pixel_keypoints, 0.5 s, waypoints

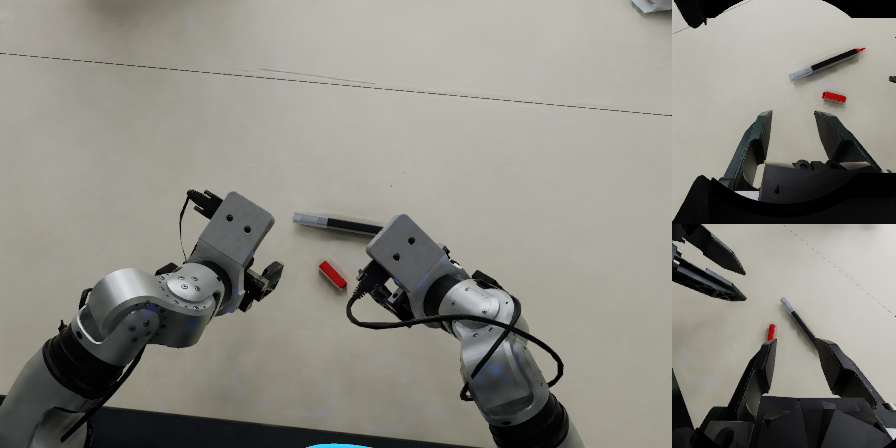R 47 35 901, -52 -33 79, 68 -72 14, 45. L -84 32 917, 34 -25 90, 84 52 -17, 49. Camera 939, 0 -31 -95

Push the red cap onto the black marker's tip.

R565620520482591522524535526 L363597499447569498389514499
